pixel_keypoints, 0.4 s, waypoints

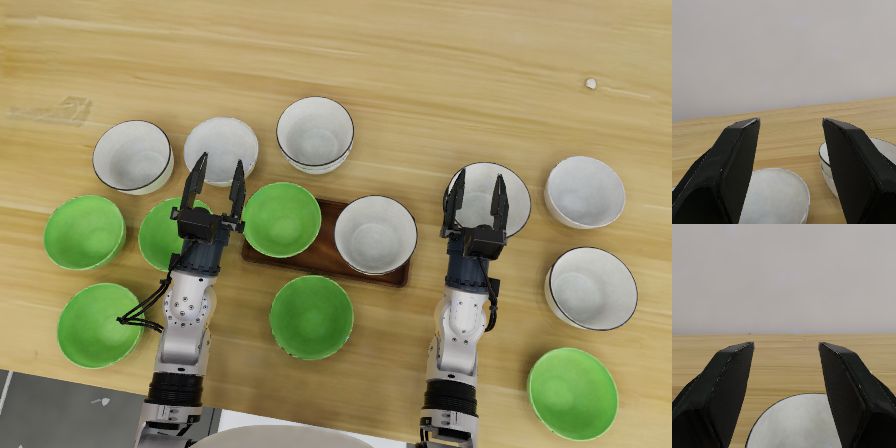R 181 -55 595, 15 -99 1, 99 15 -4, 41. L -142 -74 589, 21 -98 3, 98 21 5, 39. Camera 693, 0 -32 -95

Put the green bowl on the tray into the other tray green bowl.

R619625431576490494611481503 L342596464402473503369453508
